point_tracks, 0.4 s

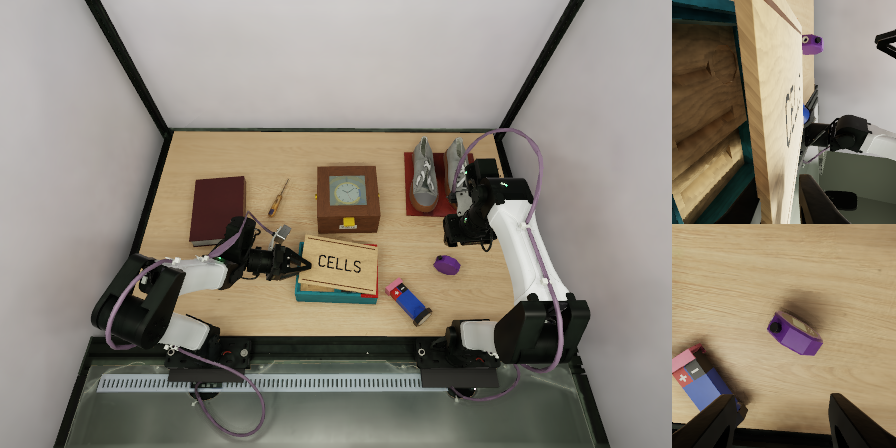R 294 37 878, -2 38 93, 100 -8 6, 49. L -78 108 927, 94 15 29, 33 -41 -85, 19. Camera 961, 1 -50 -86
0: (477.4, 220.1, 0.767)
1: (444.3, 240.7, 0.876)
2: (472.4, 238.3, 0.880)
10: (257.5, 260.7, 0.892)
11: (307.2, 264.1, 0.910)
12: (303.3, 269.0, 0.944)

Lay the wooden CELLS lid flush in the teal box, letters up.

0: (477.4, 220.1, 0.767)
1: (444.1, 240.7, 0.876)
2: (472.6, 238.3, 0.880)
10: (250.3, 261.7, 0.883)
11: (298.5, 269.5, 0.923)
12: (291.6, 274.5, 0.953)
